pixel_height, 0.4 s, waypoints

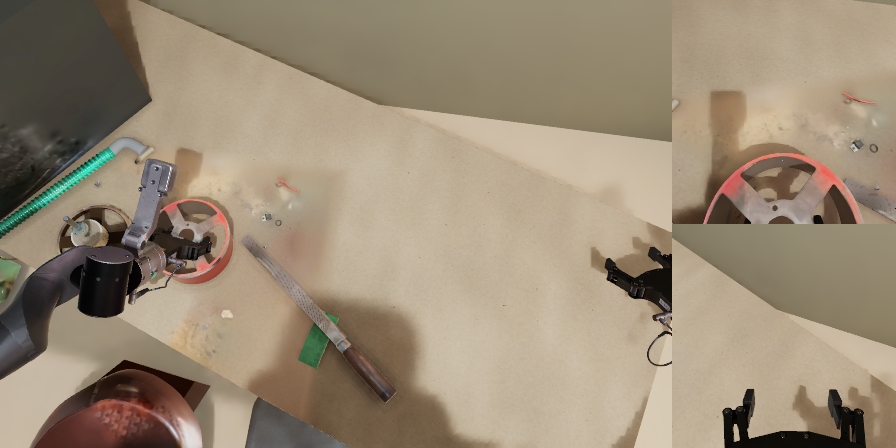R 481 827 238, -22 56 80, 97 1 25, 71. L -265 899 302, 16 83 53, 96 0 -28, 59. Camera 961, 0 94 34, 100 0 0

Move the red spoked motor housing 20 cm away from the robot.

L183230093503500500458
